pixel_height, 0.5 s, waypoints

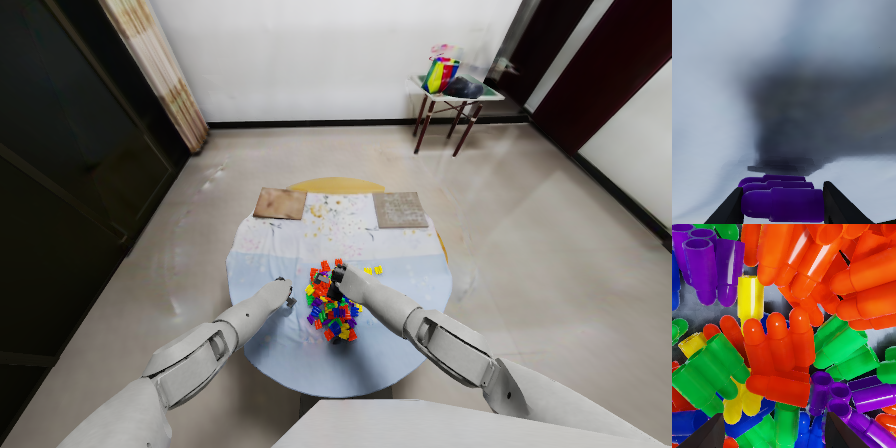R -5 978 330, -15 99 -2, 34 7 94, 48. L -297 1026 362, -40 88 27, -57 -1 -82, 37. Base. Camera 1059, 0 80 60, 100 0 0

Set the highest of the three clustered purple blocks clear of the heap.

R334291084509503503499 L274291033500500500516 B500500500
